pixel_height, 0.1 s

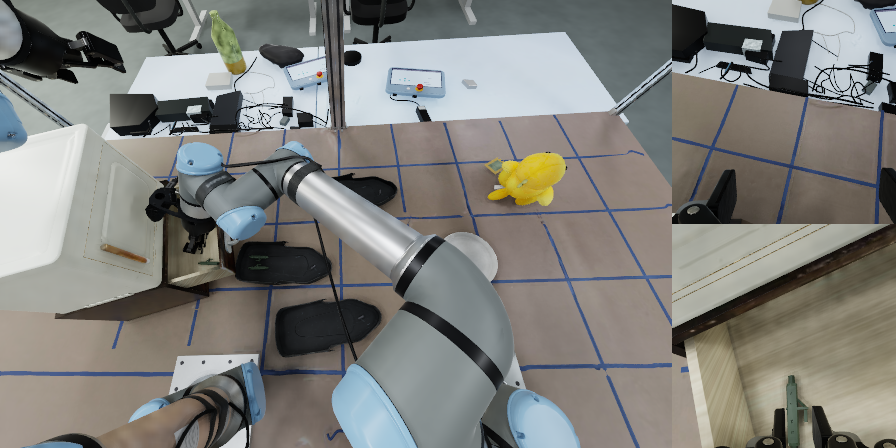R -405 597 208, -44 86 -25, 1 29 96, 20. L -472 270 453, -17 74 65, 97 0 25, 88. Camera 798, -5 91 41, 100 5 0

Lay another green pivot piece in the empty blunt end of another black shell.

R199251185499500499499 L099072528500500500500
